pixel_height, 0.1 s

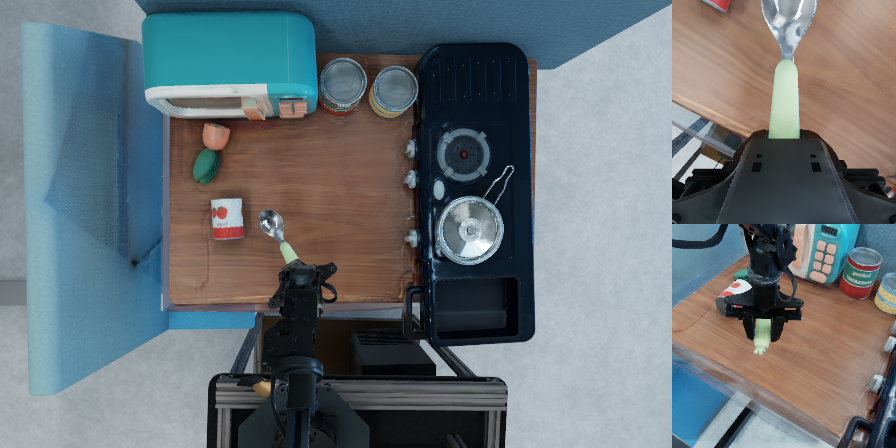R -4 662 -104, 0 100 2, 86 -1 51, 22. Camera 743, 6 100 -4, 100 -6 0

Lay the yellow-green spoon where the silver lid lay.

R318281073498498500478
